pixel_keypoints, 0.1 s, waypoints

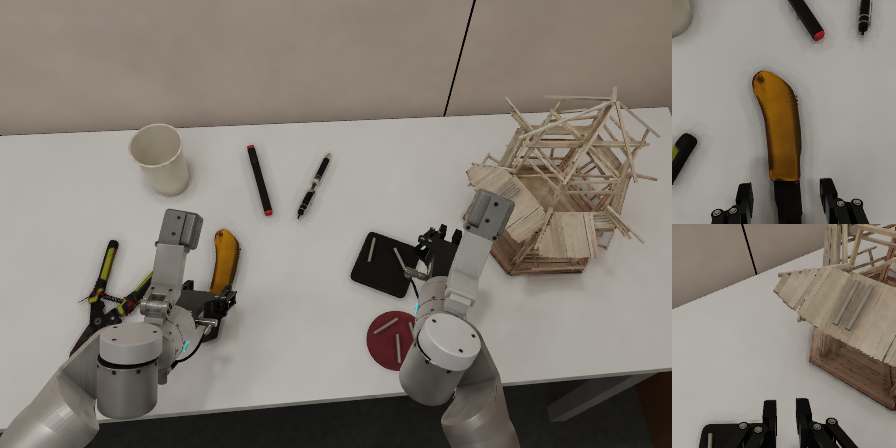R 160 15 822, 21 -49 85, 94 34 -4, 14. L -188 97 854, 9 -20 98, 99 12 -6, 51. Camera 870, 1 -48 -88

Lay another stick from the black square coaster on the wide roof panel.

R614611528590541530610544533 L345641499397603499348594500
